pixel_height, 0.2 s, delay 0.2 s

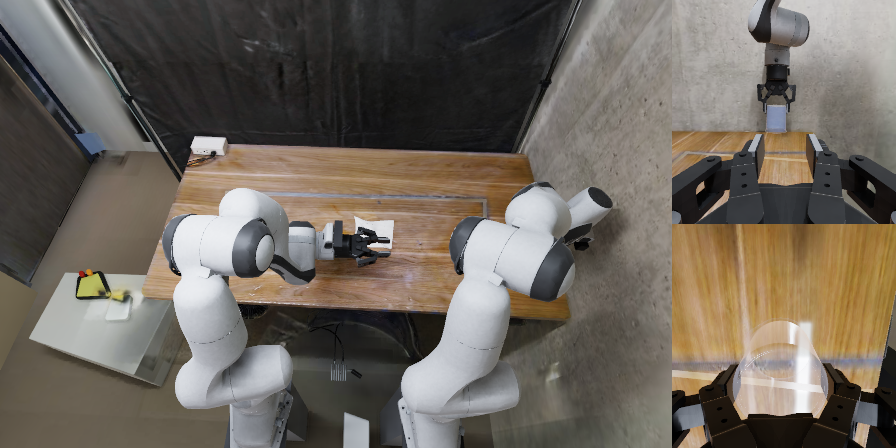R 626 1109 581, -11 99 3, -6 2 -100, 66. L 140 1037 570, 100 -1 -4, -4 0 -100, 37. Camera 1246, -1 85 53, 100 1 0

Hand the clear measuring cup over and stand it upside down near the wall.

R535261097497498487460 L384247209500500500499
